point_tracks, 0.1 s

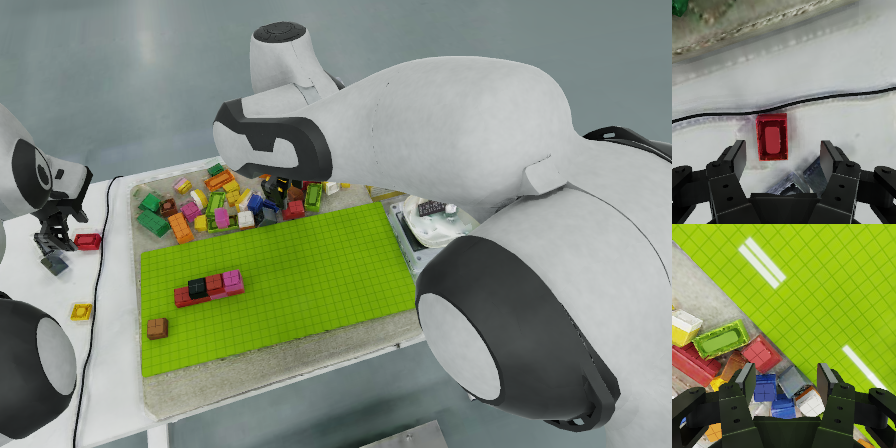R -89 -62 825, -5 57 82, -46 72 -53, 50. L -535 16 885, -4 55 84, 1 84 -55, 60. Camera 809, 0 -57 -82
0: (286.8, 146.8, 0.727)
1: (298.8, 179.7, 0.844)
2: (280.0, 204.3, 0.807)
10: (45.0, 196.9, 0.784)
11: (69.2, 248.7, 0.863)
12: (81.8, 215.7, 0.907)

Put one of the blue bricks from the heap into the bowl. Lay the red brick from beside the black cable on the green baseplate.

0: (262.9, 141.4, 0.753)
1: (279.8, 172.8, 0.871)
2: (262.6, 197.9, 0.835)
10: (48.1, 198.8, 0.805)
11: (73.1, 248.4, 0.886)
12: (85.2, 215.9, 0.928)
